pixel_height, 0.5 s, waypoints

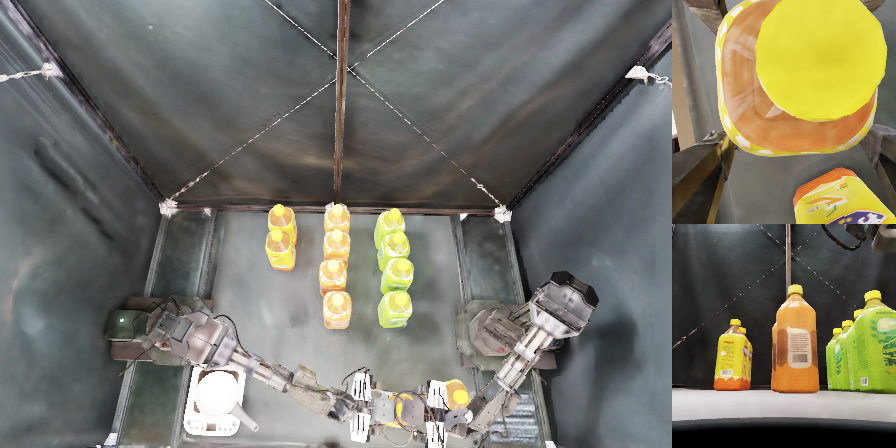R 214 1112 -3, -44 89 7, 15 -1 99, 69. L 145 1125 4, 70 71 -7, 10 0 100, 69. Camera 1251, 2 90 43, 100 -2 0

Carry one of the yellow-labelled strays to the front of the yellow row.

R412411150499500503484 L385409140500502497483
